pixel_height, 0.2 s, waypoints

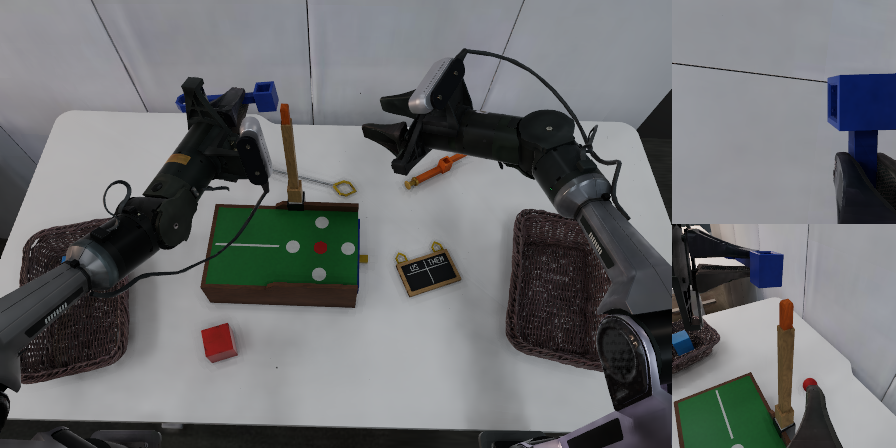R 67 515 454, -81 34 47, 50 0 87, 49. L -135 502 471, 31 11 94, 13 98 -15, 12. Camera 884, 1 88 48, 100 -1 0

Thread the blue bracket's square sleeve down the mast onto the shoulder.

R381117368500500500501 L252089394516498515488
